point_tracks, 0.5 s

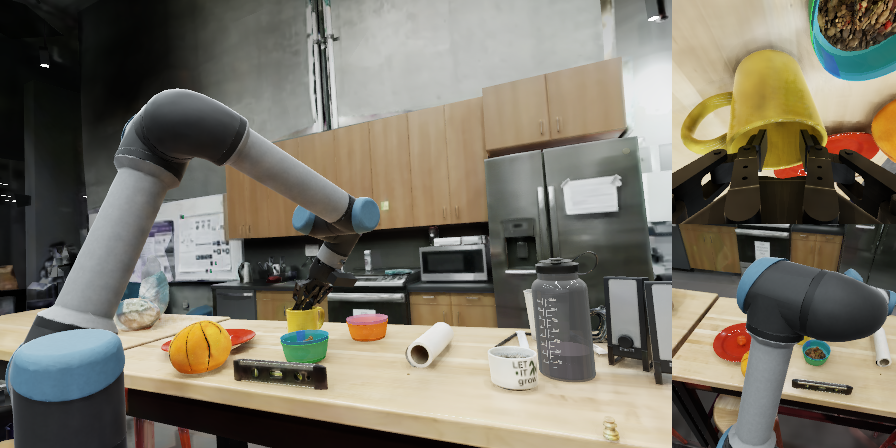R -94 234 1067, -48 85 19, -60 -17 -78, 31. Camera 274, -8 -100 5
0: (322.8, 272.8, 1.044)
1: (308.1, 309.0, 1.087)
2: (295.6, 309.0, 1.047)

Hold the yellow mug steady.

0: (322.4, 266.8, 1.045)
1: (307.7, 303.2, 1.087)
2: (295.1, 303.0, 1.047)
